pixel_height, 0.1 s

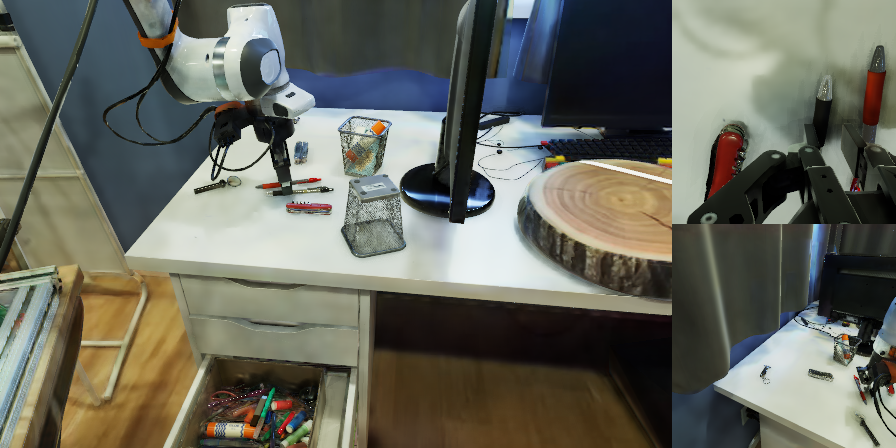R -109 460 814, 11 99 2, -17 0 98, 25. Camera 478, -1 56 83, 100 2 0

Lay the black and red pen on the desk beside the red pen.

R286187018500500500501
